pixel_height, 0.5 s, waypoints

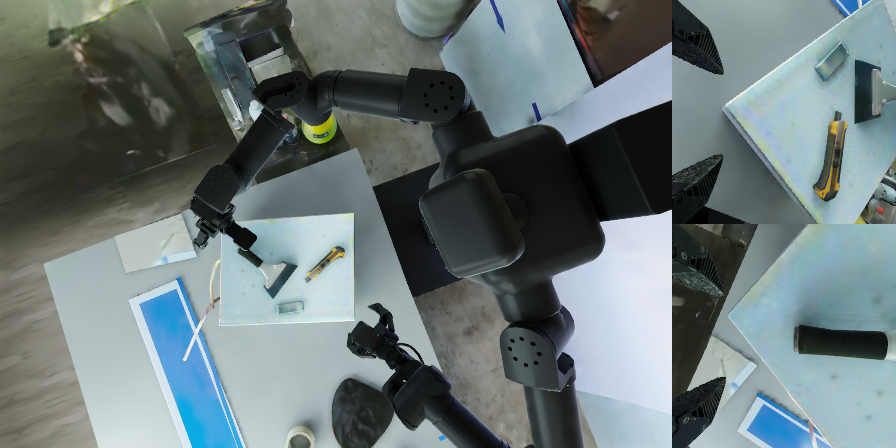R -362 1118 78, -25 96 -12, -54 -24 -80, 93. L 66 1129 -187, -40 87 29, 60 0 80, 93. Camera 1345, 0 100 9, 100 0 0

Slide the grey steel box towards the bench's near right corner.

R219230208500500500501 L355316204500499500501
